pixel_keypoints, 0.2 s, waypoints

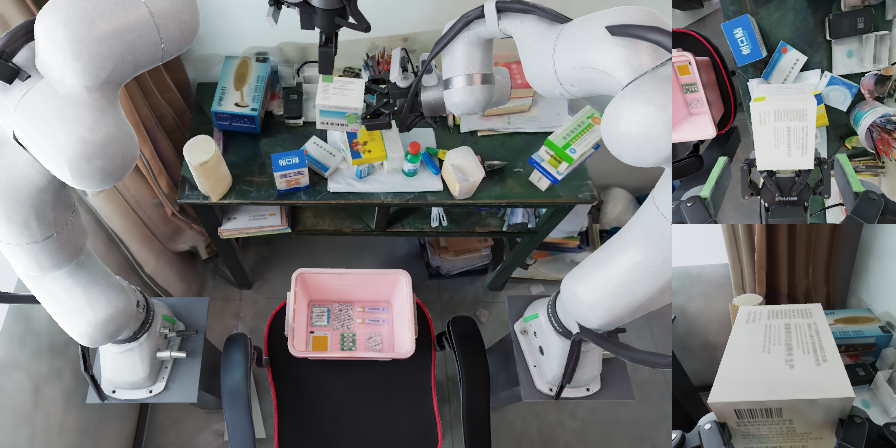R 31 -273 1082, -95 4 31, 11 -89 43, 76. L -13 -329 974, -1 45 89, 10 -89 45, 90. Camera 1083, -1 -44 -90

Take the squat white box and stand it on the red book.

R574299509521322518524295501 L494191500497233502491296499
